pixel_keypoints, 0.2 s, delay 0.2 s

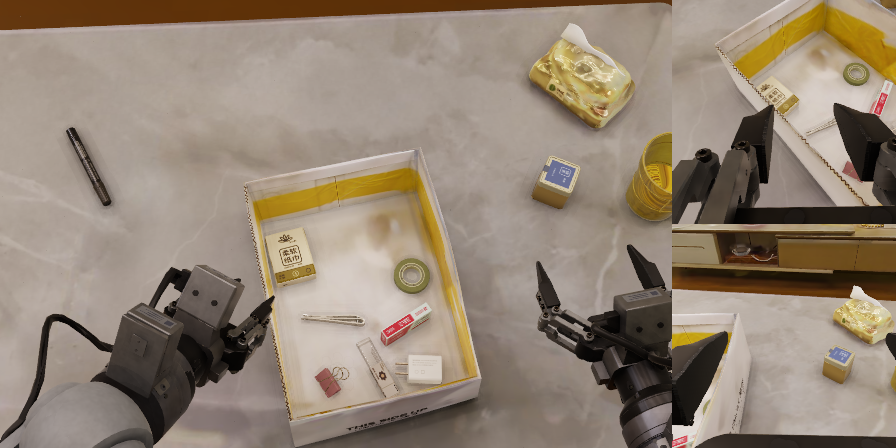R 258 32 873, -19 -76 62, 98 -17 10, 98. L -90 75 895, 36 -34 87, 88 42 -20, 43. Camera 1064, 0 -40 -92

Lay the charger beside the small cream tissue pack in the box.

L399664518483647512446594516
